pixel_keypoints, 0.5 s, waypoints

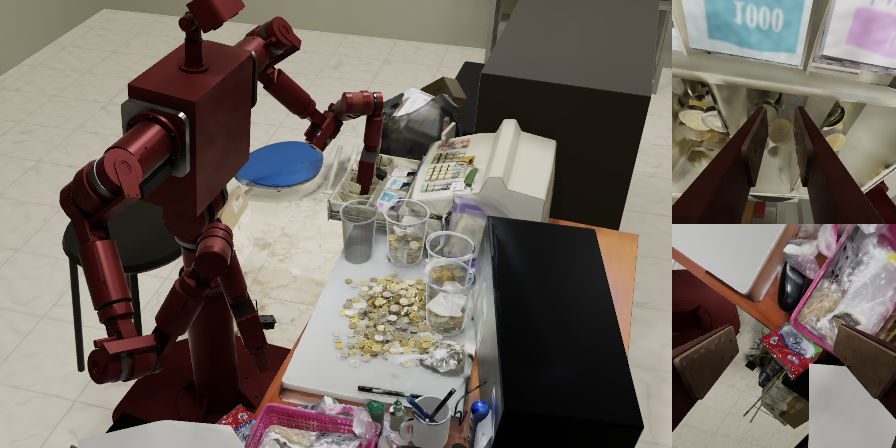R -157 263 1614, 22 84 49, 32 42 -85, 74. L 82 -92 2276, -9 81 58, -18 56 -81, 18. Camera 1280, 0 -83 -56

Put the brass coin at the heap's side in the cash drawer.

L534400501528461499530447504
